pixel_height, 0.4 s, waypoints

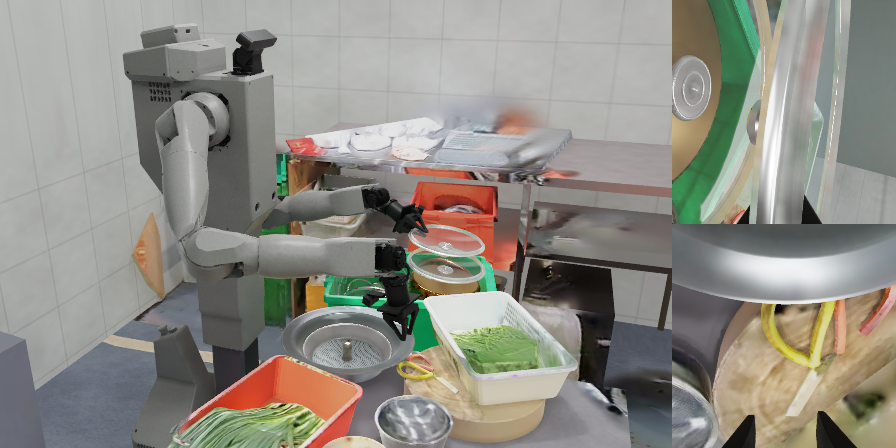R 175 819 1438, 21 98 -4, 64 -10 76, 28. L 285 742 1953, 69 37 -63, 30 -93 -21, 13. Base. Camera 1010, 0 34 94, 100 0 0

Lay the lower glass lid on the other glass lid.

R408340174499497501499 L425236254500500501487 B500500500
